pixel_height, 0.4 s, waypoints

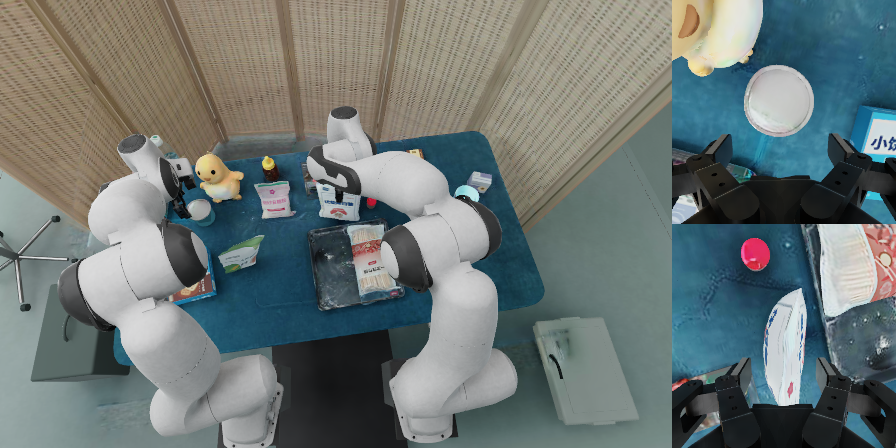R 6 1049 583, -2 99 -16, -9 -16 -98, 58. L -506 1042 531, 0 100 -1, 41 -1 -91, 85. Camera 1170, -1 91 40, 100 1 0

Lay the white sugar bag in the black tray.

R341192119500500499456 L185205128500500500501
